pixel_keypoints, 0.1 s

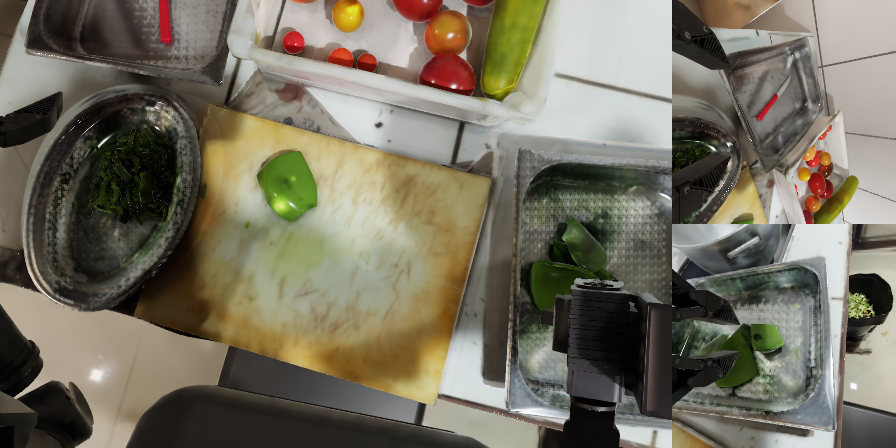R 318 106 674, 43 2 90, -90 -6 43, 35. L -367 -188 685, 50 -53 69, 80 59 -12, 103. Camera 770, 0 -19 -98

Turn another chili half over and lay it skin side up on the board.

R739657511779643496727632507
